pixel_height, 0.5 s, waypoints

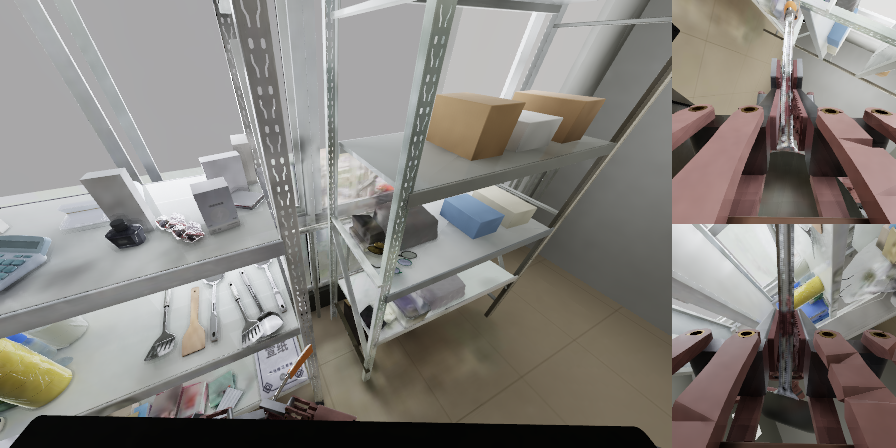R -147 614 145, -96 3 28, -12 84 -52, 11. L -162 597 122, 85 37 37, 14 -84 53, 11. Base. Camera 811, 0 61 79, 100 0 0

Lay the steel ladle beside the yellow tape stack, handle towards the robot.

R268410195500500500489 L256421215501500500526 B500500500
